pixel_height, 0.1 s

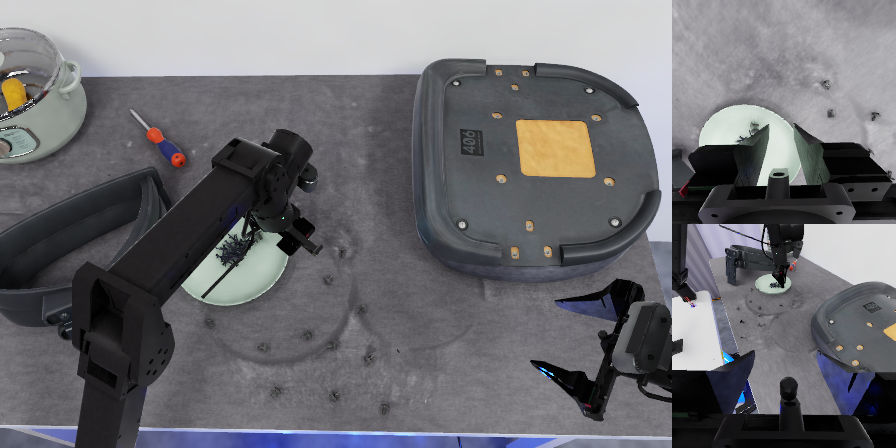R 261 667 213, -70 57 43, 52 -1 86, 87. L -104 786 423, 5 99 14, 75 5 -66, 34. Camera 850, -2 87 49, 100 2 0

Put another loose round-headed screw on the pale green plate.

R553334183500500500501 L315261052487497504501
